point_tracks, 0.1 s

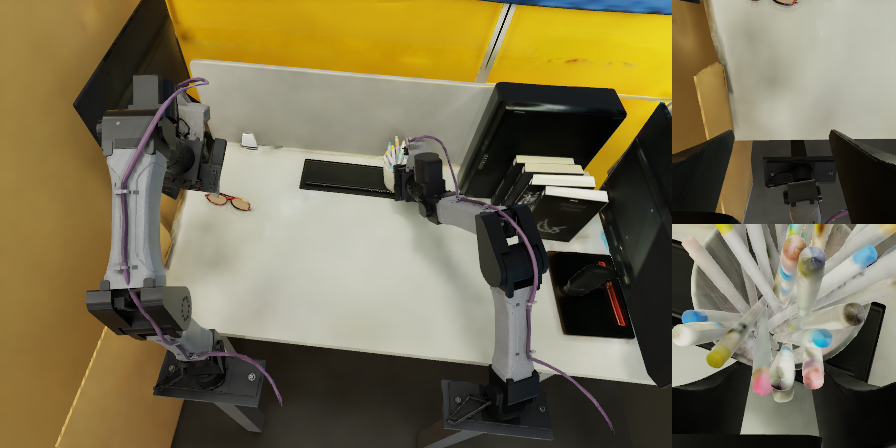R 193 -109 1154, -18 -42 89, 98 -16 13, 50. L -277 -72 801, 2 9 100, 99 13 -3, 87. Camera 957, 3 -54 -84
0: (419.9, 201.1, 1.048)
1: (392.4, 187.1, 1.150)
2: (416.2, 183.5, 1.159)
10: (167.7, 174.8, 0.681)
11: (221.1, 190.8, 0.799)
12: (167.5, 183.9, 0.803)

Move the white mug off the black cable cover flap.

0: (419.9, 201.1, 1.048)
1: (393.1, 187.0, 1.150)
2: (415.6, 183.6, 1.159)
10: (167.7, 174.7, 0.681)
11: (221.1, 190.8, 0.799)
12: (167.5, 183.9, 0.802)
